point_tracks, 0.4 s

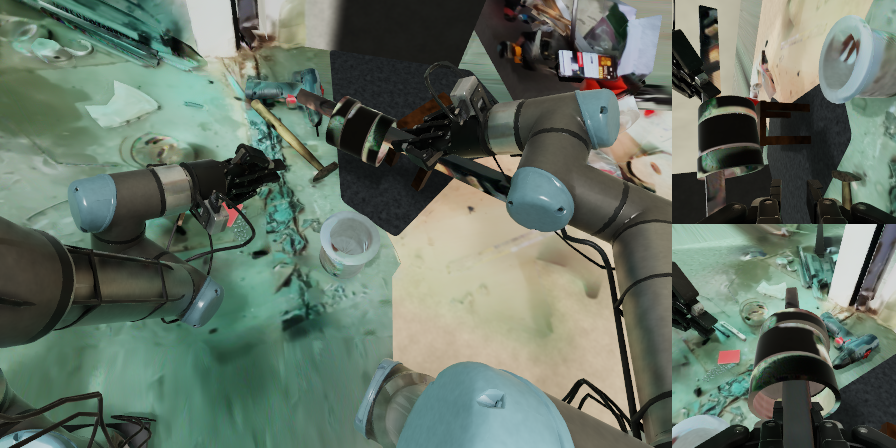R 118 -146 780, -69 -4 72, 48 -77 42, 23. L -110 -96 798, 74 -23 63, -39 62 68, 24. Camera 866, 11 -47 -88
0: (464.8, 133.7, 0.693)
1: (397.8, 149.2, 0.771)
2: (408.1, 132.2, 0.789)
10: (213.7, 181.9, 0.722)
11: (271.2, 179.2, 0.813)
12: (278.4, 161.8, 0.783)

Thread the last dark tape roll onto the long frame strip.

0: (444.2, 163.0, 0.683)
1: (394.4, 152.6, 0.780)
2: (403.6, 147.7, 0.786)
10: (208.4, 177.4, 0.719)
11: (267.0, 178.3, 0.810)
12: (274.7, 160.8, 0.781)
